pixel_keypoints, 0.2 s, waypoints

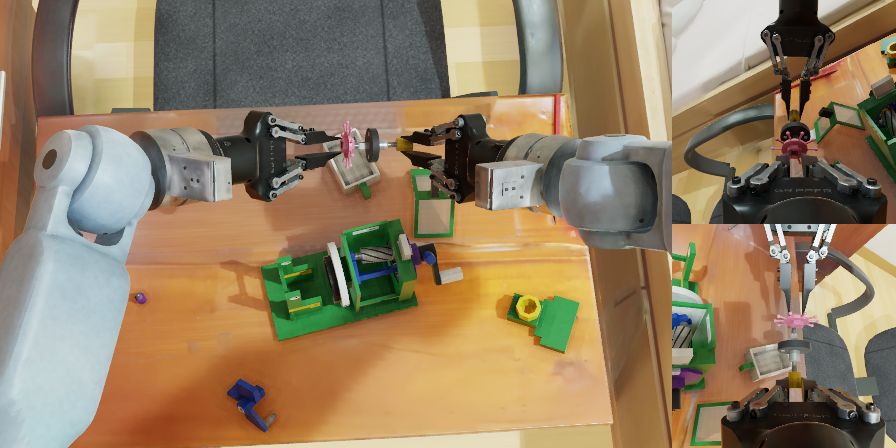R 80 -89 1065, -56 -21 81, 0 -97 -24, 14. L -3 -86 1042, 72 -16 68, 0 97 23, 15. Camera 1099, 0 -31 -95

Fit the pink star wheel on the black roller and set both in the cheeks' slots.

R641405499569396497569370500 L413403500498398498498371501
